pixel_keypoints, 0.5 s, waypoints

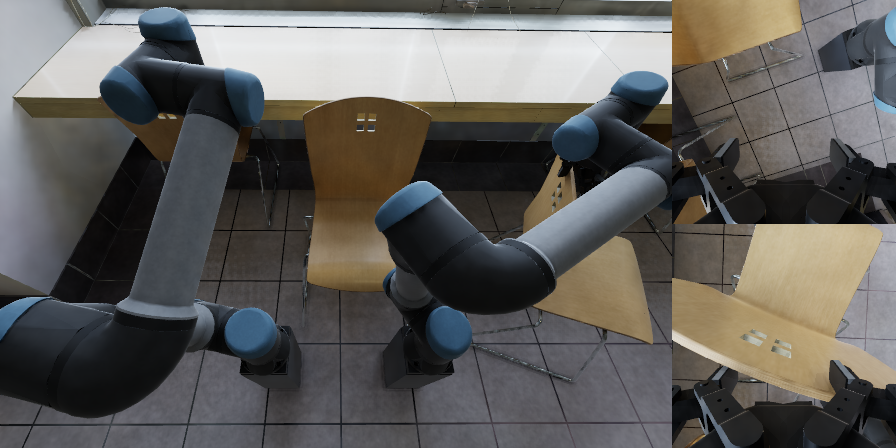R 614 -95 785, 20 54 82, 5 83 -56, 85. L -277 -159 720, -1 55 83, -33 78 -53, 84. Camera 684, 1 -55 -83

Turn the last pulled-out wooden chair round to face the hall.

R753385519725417512739457519 L368338500373426497398380502
